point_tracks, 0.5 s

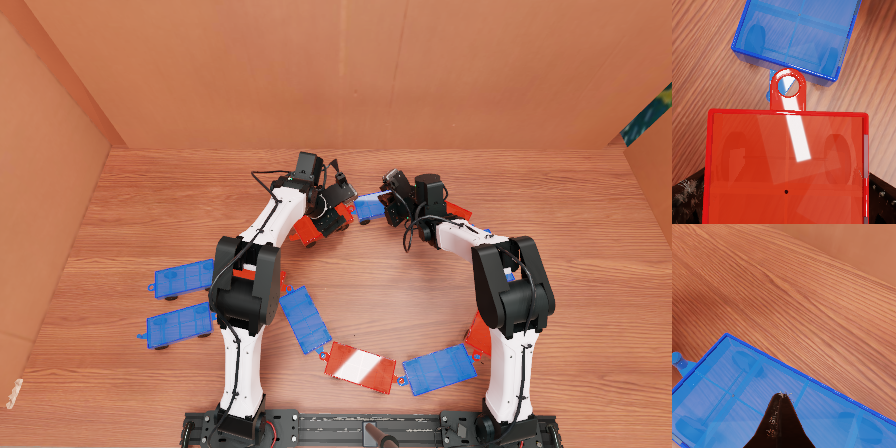R 125 -69 975, -56 -29 77, 73 -61 31, 0. L -5 -21 948, 43 19 88, 50 76 -41, 71. Camera 890, -2 -48 -88
0: (414.1, 210.3, 0.882)
1: (379.3, 200.9, 0.972)
2: (384.4, 196.6, 0.978)
10: (312.1, 205.2, 0.842)
11: (342.9, 229.2, 0.930)
12: (325.9, 203.3, 0.967)

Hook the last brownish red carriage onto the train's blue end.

0: (414.0, 210.7, 0.883)
1: (379.3, 201.4, 0.973)
2: (384.4, 197.1, 0.979)
10: (310.5, 205.4, 0.852)
11: (340.2, 227.3, 0.942)
12: (325.5, 205.1, 0.974)
